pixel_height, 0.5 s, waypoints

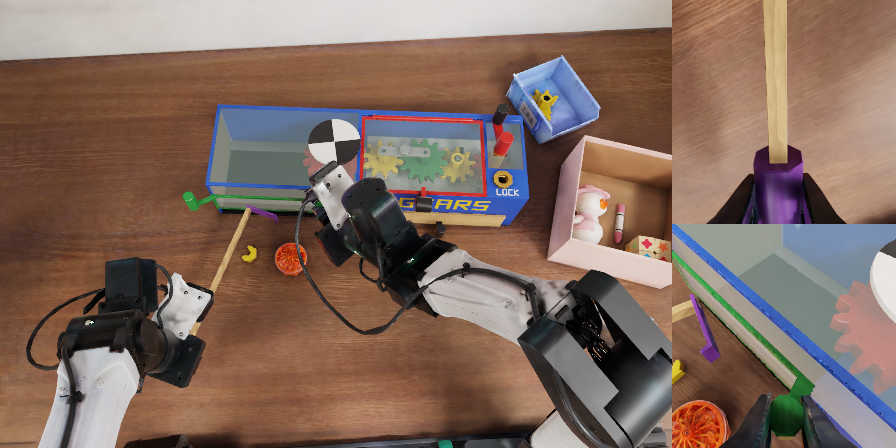R -32 777 336, -55 59 59, 74 1 68, 16. L -237 819 124, 3 100 9, 94 0 -35, 20. Camera 885, -1 93 37, 100 1 0

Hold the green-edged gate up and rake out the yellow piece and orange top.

R327224070497500497495 L132339066503474499488
